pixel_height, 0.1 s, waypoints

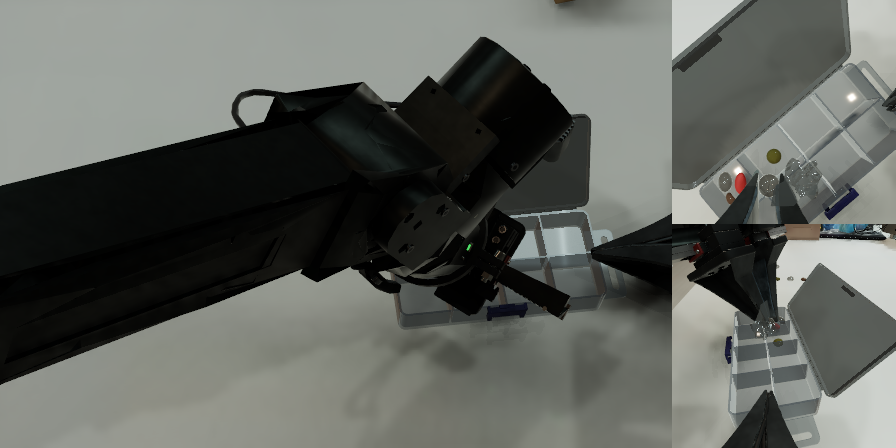R 180 665 351, -97 22 8, 8 0 100, 0. L 78 660 350, 24 90 35, 82 0 -57, 12. Camera 695, 0 87 49, 100 0 0

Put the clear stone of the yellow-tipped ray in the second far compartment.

R613268017498499493500 L464242034503499498494
